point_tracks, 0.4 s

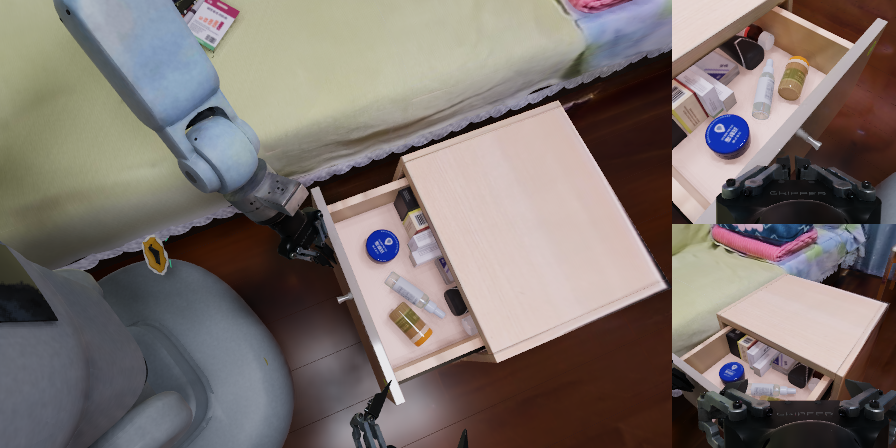R 114 223 533, 42 -50 75, 85 52 -13, 103. L -7 69 755, 48 54 69, -52 81 -27, 7. Camera 1067, 1 -29 -96
0: (397.0, 499.3, 0.443)
1: (384.7, 375.9, 0.541)
2: (471.8, 432.6, 0.525)
10: (294.5, 226.9, 0.672)
11: (327.9, 269.9, 0.751)
12: (336.0, 257.1, 0.758)

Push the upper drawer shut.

10: (348.8, 205.5, 0.680)
11: (377.2, 249.5, 0.760)
12: (384.9, 236.5, 0.767)
